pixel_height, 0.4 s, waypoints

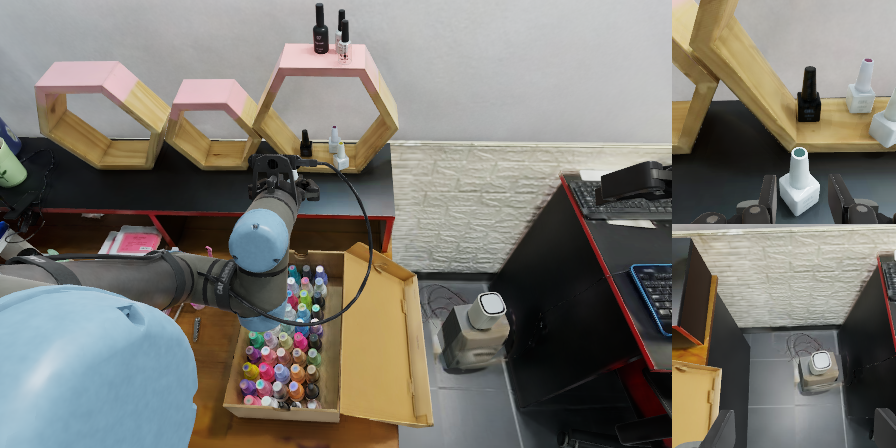R 367 348 290, 1 88 47, 100 1 -4, 88. L -104 560 527, 3 50 87, 100 0 -4, 37. Camera 797, -1 81 59, 100 1 0

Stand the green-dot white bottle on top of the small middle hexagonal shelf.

L292179229500499499499
